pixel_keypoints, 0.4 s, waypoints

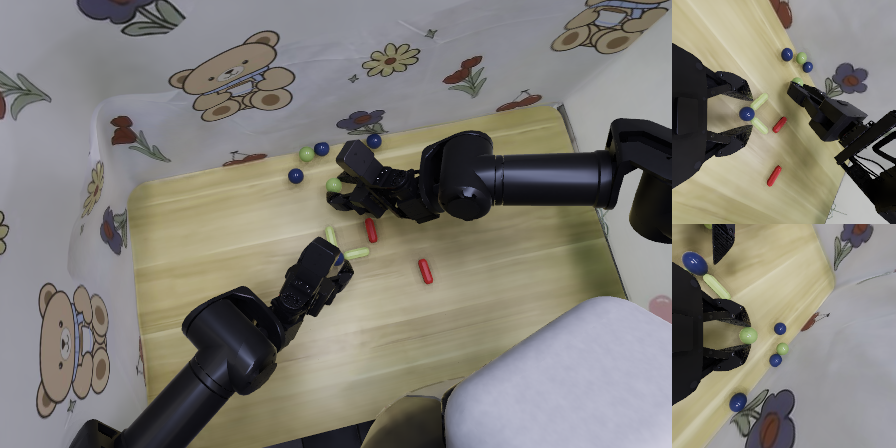R -1 -79 953, -52 -14 84, 53 -83 19, 34. L -4 66 916, 34 -35 87, 85 52 -12, 47. Camera 956, 0 -22 -98

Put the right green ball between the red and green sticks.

R575526446533517455537504449 L448491510480460513446447508
